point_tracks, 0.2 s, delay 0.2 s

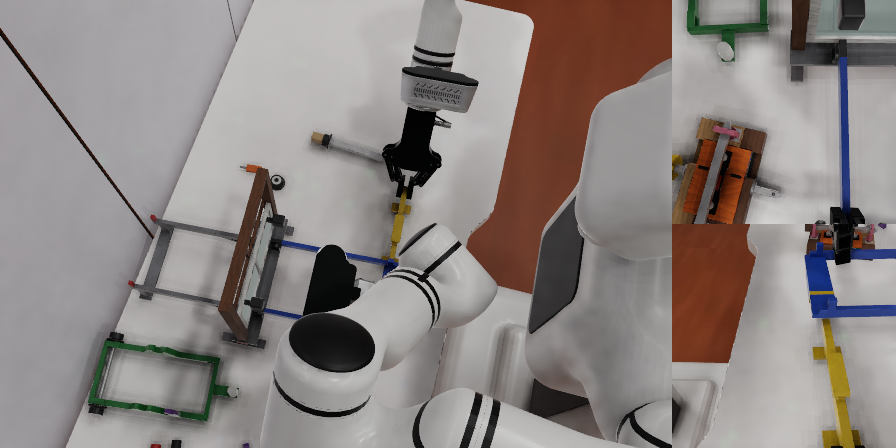R 107 -52 1012, -14 88 46, -98 -20 7, 8. L 30 146 905, -21 32 92, 20 -91 36, 6. Camera 949, 0 -37 -93
0: (420.3, 117.0, 0.957)
1: (413.7, 192.3, 1.011)
2: (395.9, 188.9, 1.013)
10: (381.4, 312.1, 0.794)
11: (359.4, 320.3, 0.910)
12: (355.8, 338.2, 0.900)

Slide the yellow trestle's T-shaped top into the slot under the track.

0: (419.8, 125.8, 0.954)
1: (410.8, 200.3, 1.009)
2: (398.1, 197.8, 1.010)
10: (381.5, 312.1, 0.794)
11: (359.0, 322.3, 0.909)
12: (356.2, 336.2, 0.901)
